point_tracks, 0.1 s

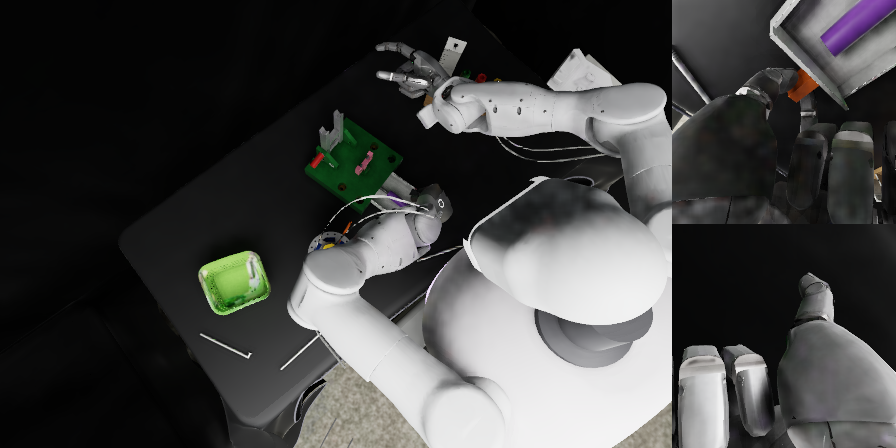R 101 -362 1064, -100 -1 3, -2 76 -65, 94, tips -58 -45 197, -57 -157 196, -22 -78 94, -2 -80 88, 17 -86 79. L 228 -23 1207, -20 4 98, 61 -78 15, 9, tips -47 87 187, -47 106 188, -27 82 91, -7 83 86, 12 89 76. Camera 1208, -1 -20 -98
0: (431.9, 67.7, 1.060)
1: (378.9, 54.9, 1.101)
2: (380.7, 81.6, 1.027)
3: (-0.058, -0.045, 0.197)
4: (-0.057, -0.157, 0.196)
5: (-0.022, -0.078, 0.094)
6: (-0.002, -0.080, 0.088)
7: (0.017, -0.086, 0.079)
10: (442.3, 212.6, 1.090)
11: (426.1, 211.1, 1.210)
12: (419.6, 219.7, 1.205)
13: (-0.047, 0.087, 0.187)
14: (-0.047, 0.106, 0.188)
15: (-0.027, 0.082, 0.091)
16: (-0.007, 0.083, 0.086)
17: (0.012, 0.089, 0.076)

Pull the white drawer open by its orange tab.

10: (446.8, 216.1, 1.088)
11: (429.2, 215.6, 1.207)
12: (424.7, 221.5, 1.204)
14: (-0.047, 0.105, 0.188)
